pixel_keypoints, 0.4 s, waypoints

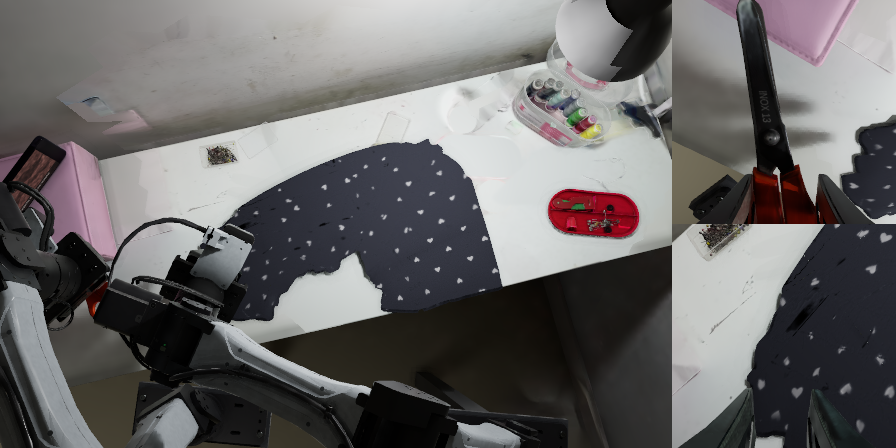R -173 51 819, 3 -46 89, 89 42 18, 28. L -333 78 750, -4 15 99, 72 -69 13, 31. Camera 910, 0 -15 -99

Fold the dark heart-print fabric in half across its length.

R339632536351547529383569527 L166588462228568468201605470
